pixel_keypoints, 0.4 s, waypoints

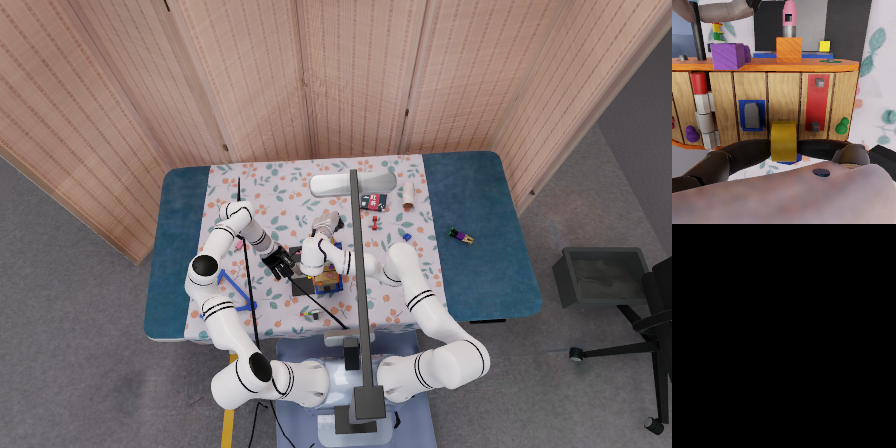R -24 55 1267, 4 64 77, -13 -76 64, 18, tips -7 99 116, -21 115 147, -26 82 95, -39 82 75, -56 86 66. L -112 158 1249, 92 38 -8, -1 22 98, 7, tips 12 97 107, 37 114 136, 39 81 90, 54 82 79, 65 87 60. Camera 1359, -2 -46 -89

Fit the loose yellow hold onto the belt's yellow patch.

R490491503493531508492524499t500500500i500500500 L431552500465575496464574504t500500500i500500500r500500500
